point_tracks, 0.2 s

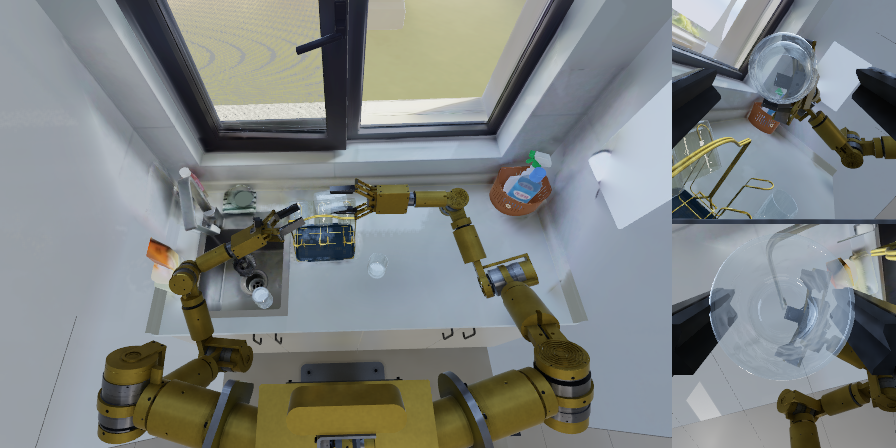R -11 -71 1027, -100 1 2, 2 71 71, 66. L -100 -35 1012, 89 -46 2, 25 43 -87, 89. Camera 1189, -2 -45 -89
0: (372.3, 199.8, 1.024)
1: (331.8, 189.3, 0.997)
2: (332.7, 210.8, 1.057)
10: (266.2, 230.9, 1.010)
11: (305.5, 219.8, 0.965)
12: (299.5, 205.0, 1.060)

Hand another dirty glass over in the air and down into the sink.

0: (372.4, 199.6, 1.022)
1: (332.0, 194.5, 1.009)
2: (332.5, 205.8, 1.041)
10: (268.5, 229.5, 1.011)
11: (308.1, 218.7, 0.967)
12: (301.5, 203.9, 1.063)
